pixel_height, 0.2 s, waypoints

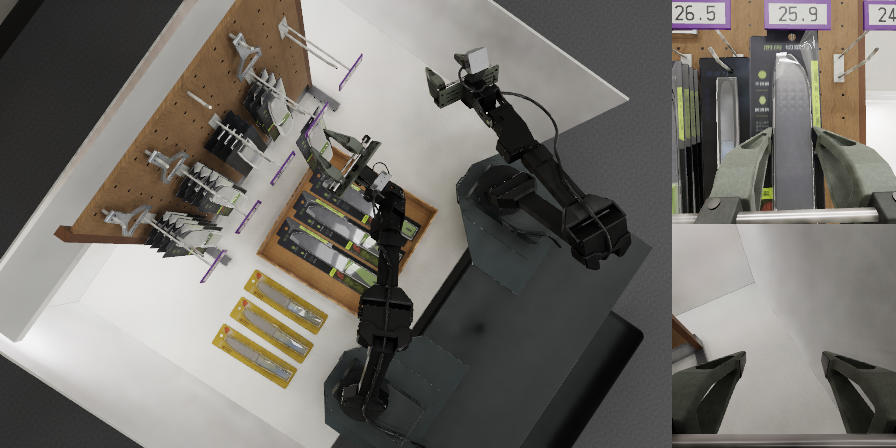R 249 1164 421, -41 56 72, 89 9 44, 68. L -26 1068 223, -74 -43 53, 59 -2 81, 38. Camera 1436, 0 100 5, 100 0 0

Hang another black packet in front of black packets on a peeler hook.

R444066272500500500501 L321140365499501501462
